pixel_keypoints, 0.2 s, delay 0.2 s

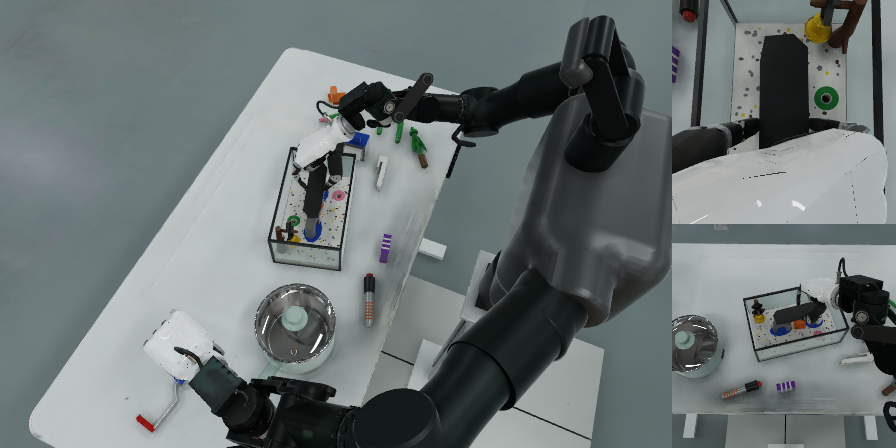R -46 -84 1076, -2 87 49, -99 -8 9, 39, tips -29 95 192, -31 167 206, -32 117 142, -51 122 141, -69 129 139. L -240 185 821, -10 9 99, -76 -65 -1, 42, tips 11 93 200, 12 164 210, 20 115 147, 38 118 146, 56 125 146. Camera 1002, 0 -51 -86

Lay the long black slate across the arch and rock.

R478373508483449508475448505i500500500 L346675500347640500377679500t500501500i500500500
